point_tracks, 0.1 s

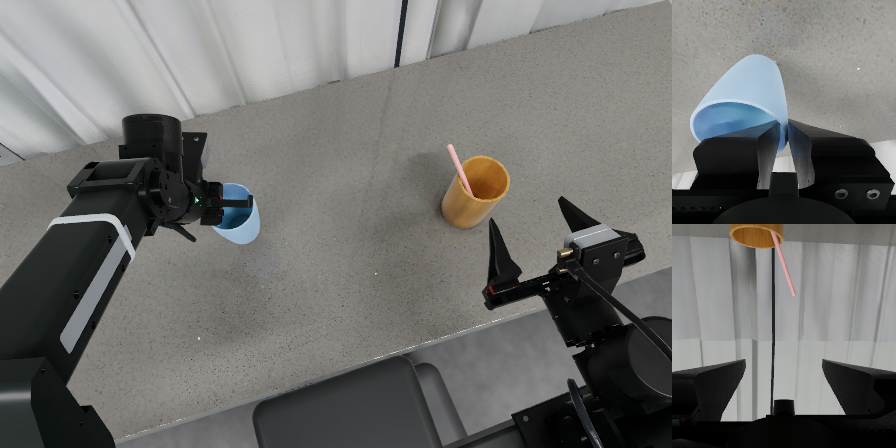R 222 -7 502, -28 -86 42, -96 29 -5, 84. L -197 -26 672, 4 2 100, -100 -3 5, 7. Camera 763, -1 -34 -94
0: (583.9, 317.8, 0.451)
1: (571.8, 205.4, 0.505)
2: (486.8, 231.3, 0.500)
10: (176.1, 201.4, 0.553)
11: (199.4, 207.1, 0.673)
12: (216.7, 207.5, 0.672)

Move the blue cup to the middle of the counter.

10: (202.6, 198.0, 0.564)
11: (225.6, 205.2, 0.685)
12: (238.0, 206.5, 0.683)
